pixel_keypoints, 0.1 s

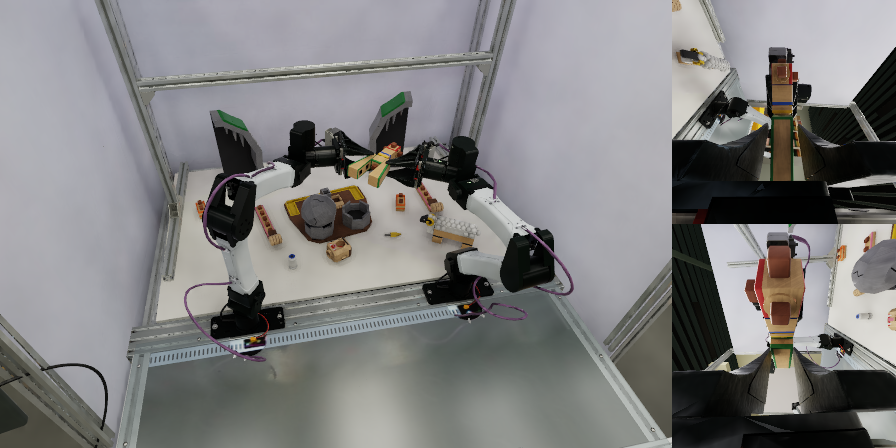R 144 -151 1119, -95 -23 22, -4 75 66, 31. L 89 -174 1143, 98 -10 15, 2 -76 -64, 44. Camera 999, 0 -73 -69

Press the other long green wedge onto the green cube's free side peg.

R598431499554412508553422490 L487411500531388499529422503
